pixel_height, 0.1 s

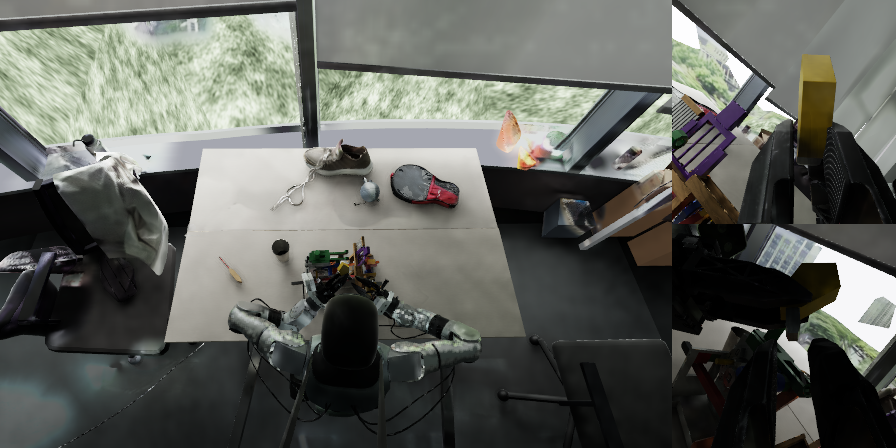R 81 961 308, -84 -21 51, 53 -54 65, 18. L 44 939 322, 72 -37 58, 30 -60 -75, 14. Camera 1154, 2 89 46, 100 -2 0

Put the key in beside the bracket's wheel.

R366287189496498496499 L342278238509507501486
